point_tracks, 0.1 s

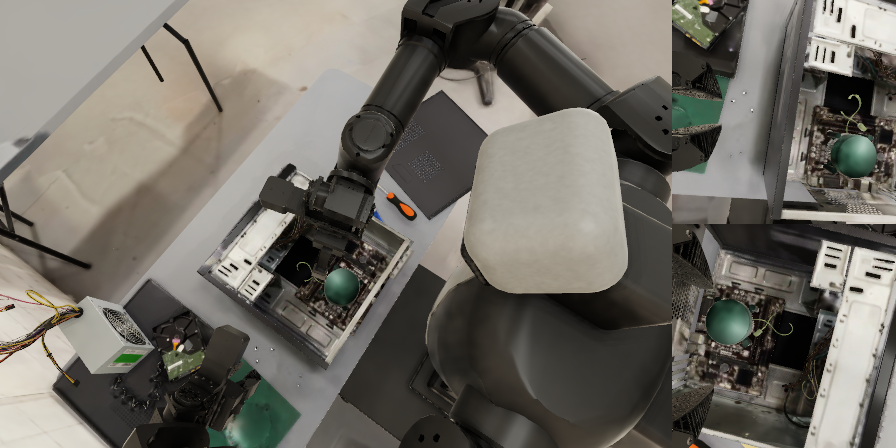R -12 54 762, -8 32 94, 35 -88 33, 92. L -176 284 711, 13 7 99, 90 42 -15, 23. Camera 985, 0 -35 -93
0: (334.7, 232.4, 0.649)
1: (320.5, 274.5, 0.744)
2: (339.4, 226.3, 0.781)
10: (217.5, 393.7, 0.592)
11: (255.0, 375.2, 0.708)
12: (236.1, 364.6, 0.714)

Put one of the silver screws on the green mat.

0: (334.8, 232.3, 0.649)
1: (320.4, 274.5, 0.743)
2: (339.5, 226.1, 0.781)
10: (223.2, 381.3, 0.640)
11: (256.0, 363.2, 0.757)
12: (237.6, 355.6, 0.761)
